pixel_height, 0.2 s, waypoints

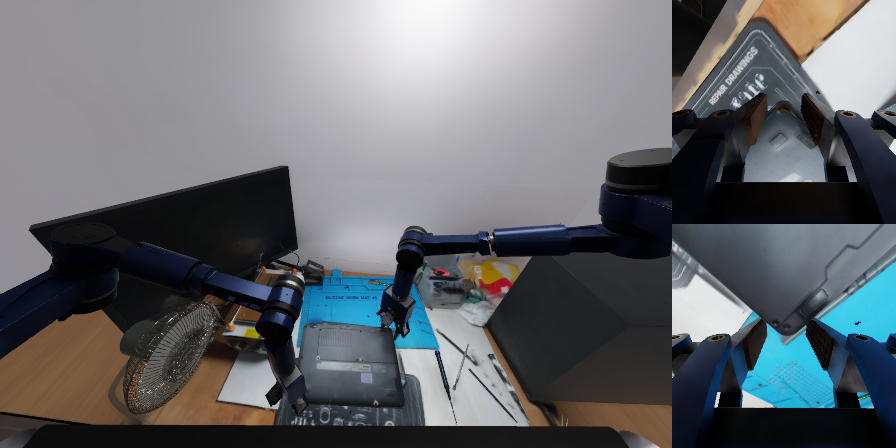R 182 686 383, 1 100 1, -67 0 74, 41. L -102 684 202, 0 100 -1, -66 0 75, 36. Base. Camera 730, 1 57 82, 100 -1 0

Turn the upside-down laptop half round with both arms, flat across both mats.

R396339043501522500489 L290385045500522500489 B500500500
